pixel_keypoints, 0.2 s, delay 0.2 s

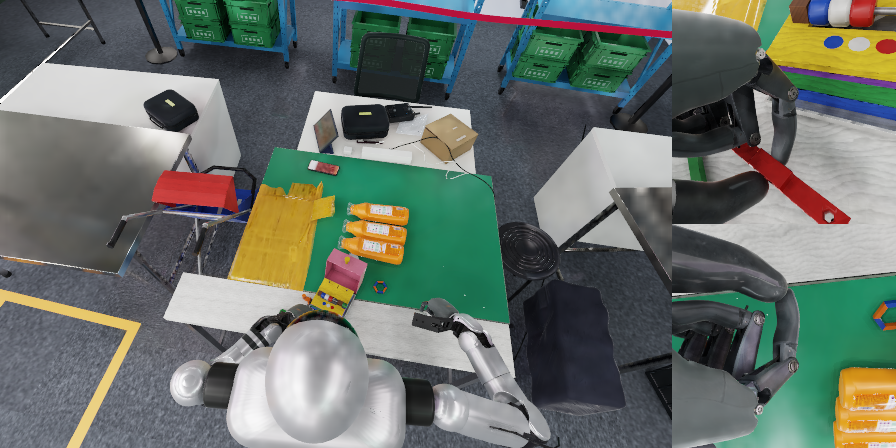R 306 325 1192, -49 37 79, -24 -93 29, 0, tips 27 114 92, 9 123 135, -4 97 79, -24 102 82, -45 98 76. L -101 395 1300, 28 62 73, -68 67 -31, 11, tips 7 -111 107, -3 -123 138, -11 -95 78, -31 -98 78, -52 -94 71. Camera 1341, 3 -54 -84

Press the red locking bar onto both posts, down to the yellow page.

R610627500586640500584632500i500500500r500500500 L477596488488619492490613490t500500501
